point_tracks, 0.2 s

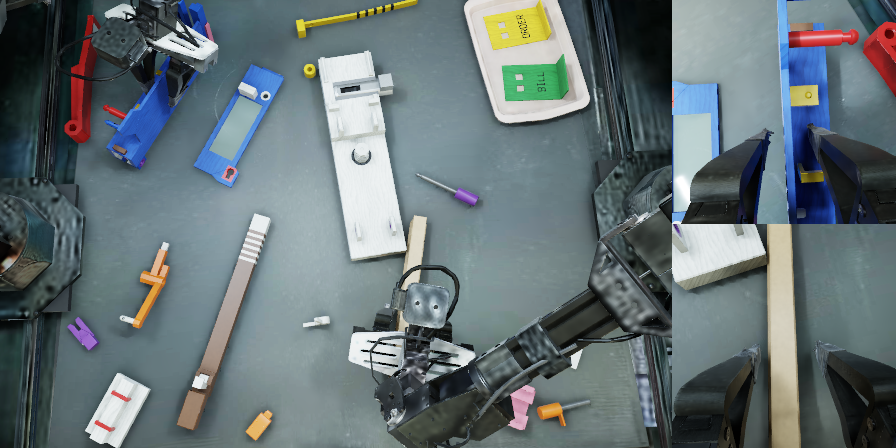R 101 123 843, 11 -44 89, 99 15 -4, 39. L -253 -187 886, -25 70 67, -90 -43 11, 26. Camera 874, -1 -24 -97
0: (409.7, 370.6, 0.736)
1: (388.2, 309.8, 0.845)
2: (431.2, 316.8, 0.842)
10: (166.7, 17.6, 0.807)
11: (147.2, 88.1, 0.889)
12: (174.8, 101.0, 0.884)

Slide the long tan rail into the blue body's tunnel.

0: (408.4, 366.7, 0.731)
1: (386.7, 306.6, 0.840)
2: (430.1, 314.3, 0.838)
10: (166.8, 17.7, 0.800)
11: (147.9, 87.8, 0.885)
12: (175.4, 101.0, 0.879)
